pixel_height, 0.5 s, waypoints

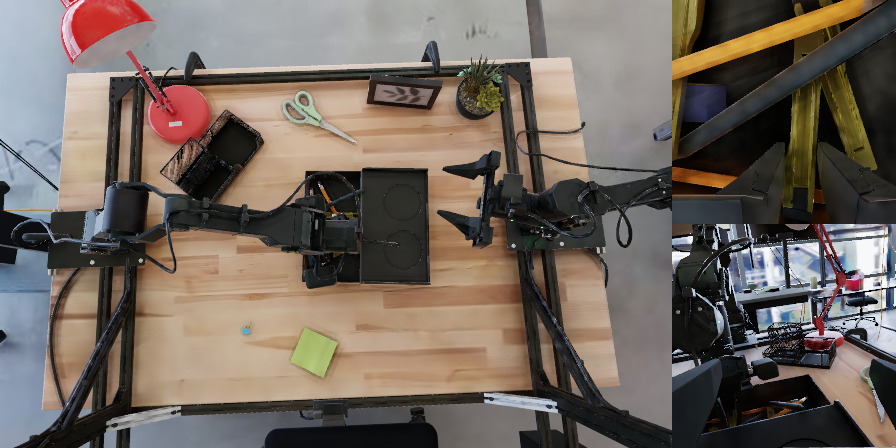R 201 767 196, -98 -4 20, 20 11 97, 80. L -29 950 121, 18 98 3, 15 0 -99, 16. Camera 970, 0 98 17, 100 0 0

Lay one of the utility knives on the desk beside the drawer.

R446191203500500500500 L325244042501534530484
